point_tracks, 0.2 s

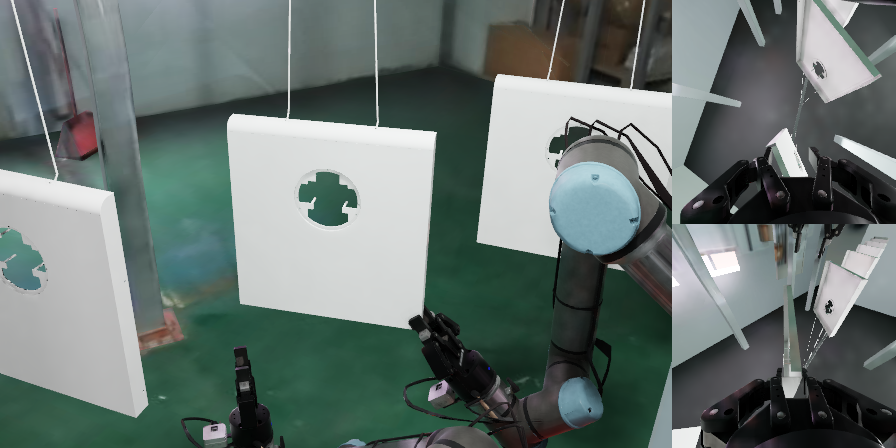R 139 155 1184, -64 -74 -22, -24 46 -85, 31. L -167 241 1251, -7 -92 -38, 17 36 -92, 63. Camera 1495, 0 -88 -48
0: (462.3, 366.9, 1.210)
1: (421.4, 308.2, 1.206)
2: (417.0, 325.7, 1.162)
10: (249.7, 416.4, 1.296)
11: (242.7, 373.6, 1.213)
12: (240.4, 348.4, 1.289)

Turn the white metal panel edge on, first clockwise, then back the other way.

0: (451.6, 352.6, 1.267)
1: (418.6, 296.7, 1.240)
2: (421.7, 313.6, 1.196)
10: (244.4, 377.7, 1.279)
11: (238.2, 336.6, 1.188)
12: (240.2, 309.2, 1.261)
